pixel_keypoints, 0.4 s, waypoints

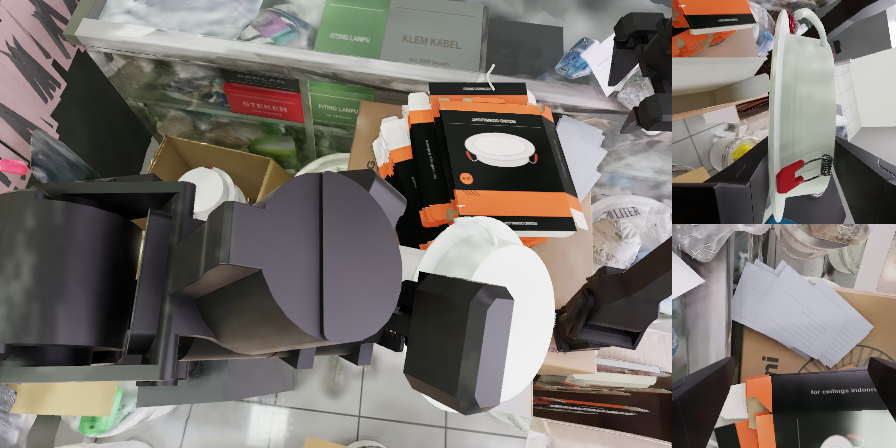R 435 -183 629, 2 38 92, -4 92 -38, 86. L 76 67 310, 79 16 59, 59 6 -80, 32. Camera 684, -2 -36 -93

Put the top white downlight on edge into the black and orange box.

R841229499775281500790365500 L491569575622627590589578549
